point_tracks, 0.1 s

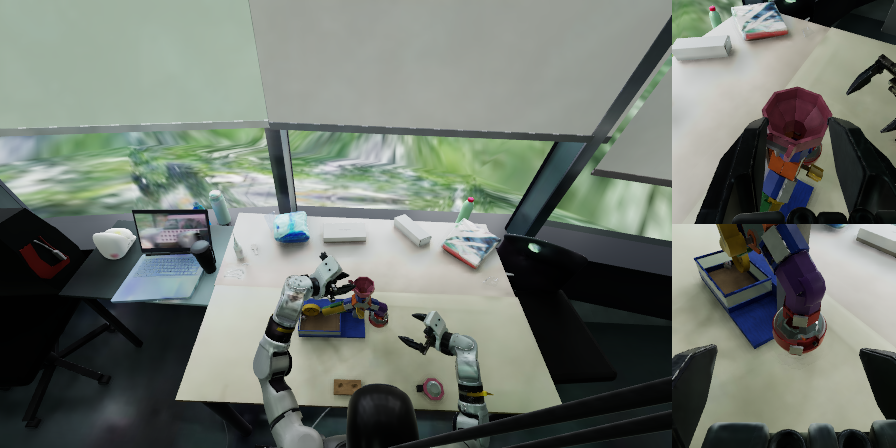R 220 313 909, -75 -13 65, 59 -58 56, 81. L 38 158 829, 82 -1 58, 45 65 -62, 33. Camera 1016, 0 -70 -71
0: (448.2, 343.0, 0.831)
1: (401.0, 341.1, 0.881)
2: (416.3, 315.2, 0.938)
10: (312.3, 287.3, 0.759)
11: (354.4, 288.9, 0.813)
12: (345.3, 274.3, 0.845)

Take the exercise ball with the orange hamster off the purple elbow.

0: (441.0, 340.5, 0.857)
1: (395.5, 338.8, 0.907)
2: (410.8, 313.7, 0.964)
10: (312.3, 287.2, 0.759)
11: (354.6, 289.1, 0.812)
12: (345.2, 274.1, 0.845)
